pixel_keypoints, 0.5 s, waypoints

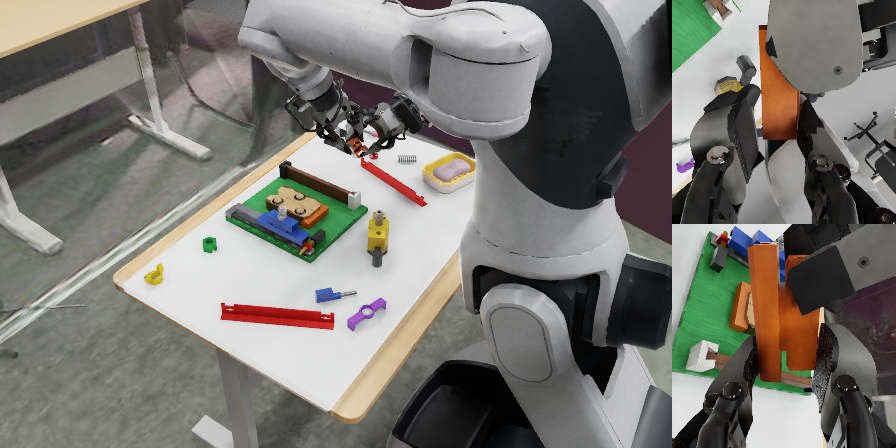R 42 -164 1332, -73 63 -26, -61 -77 -15, 38. L 36 -167 1286, 47 62 63, 79 -61 1, 23. Camera 883, 0 -77 -64

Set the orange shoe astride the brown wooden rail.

R559336500529403500509365499 L489314499522374500514383500
